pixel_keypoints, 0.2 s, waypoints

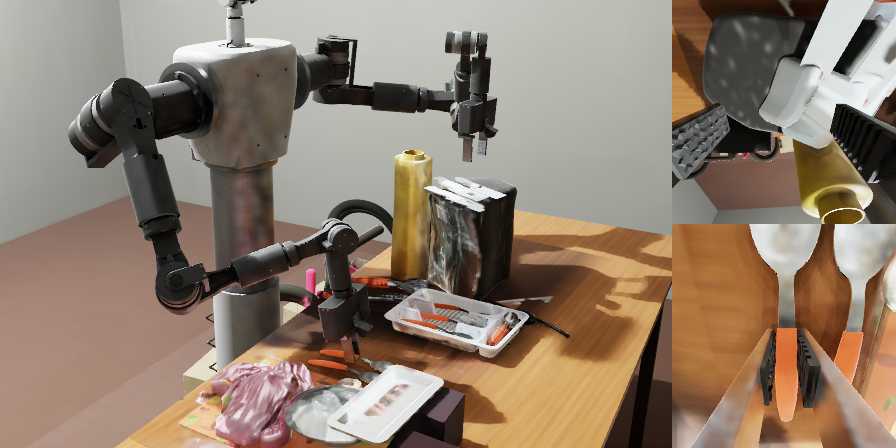R 35 286 1754, 15 96 26, -51 30 -81, 15. L 362 -184 2082, -1 94 33, -57 27 -78, 80. Camera 894, 0 -94 -34

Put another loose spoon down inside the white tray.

R509597494520671491515676497 L641328501
